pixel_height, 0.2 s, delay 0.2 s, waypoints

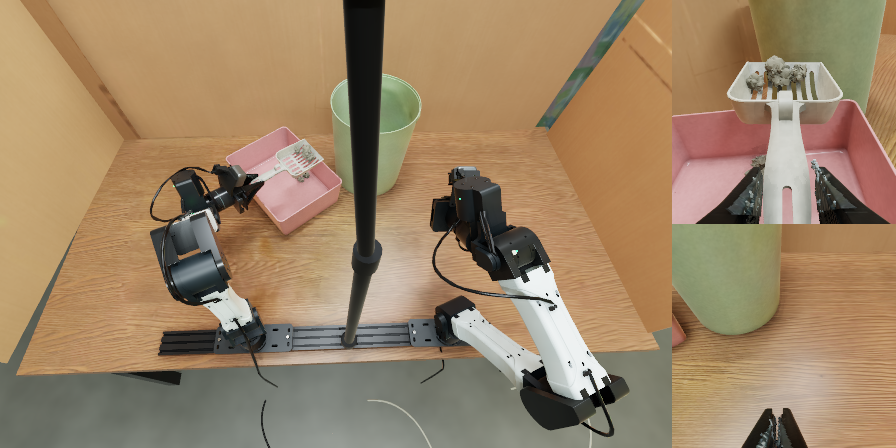R 245 599 419, -3 57 82, 100 1 3, 0. L -215 713 568, 75 12 64, 63 12 -76, 21. Camera 909, 0 86 52, 100 0 0

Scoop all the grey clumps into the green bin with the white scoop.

R444202308498499499501 L250159285492486483479
